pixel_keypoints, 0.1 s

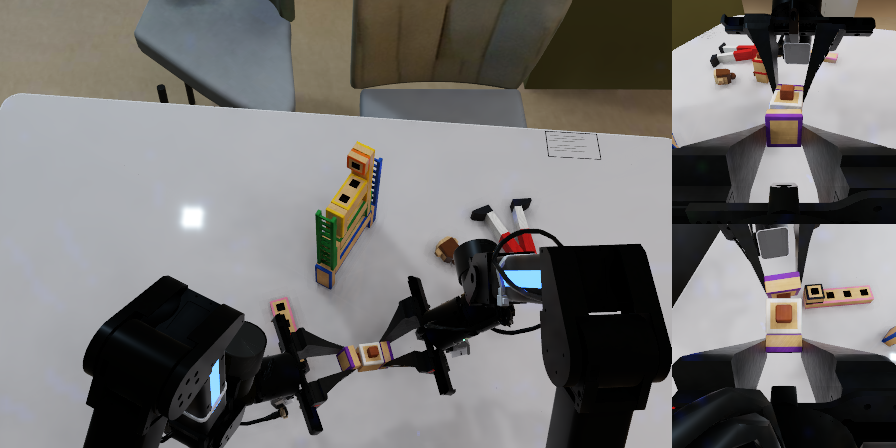R 75 187 927, -71 47 52, -20 -85 48, 31. L 11 196 909, 85 -7 53, 34 84 -43, 31. Camera 1023, 1 -50 -86

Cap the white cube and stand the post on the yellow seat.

R617645499551702506548682490 L427720520509713510506693496
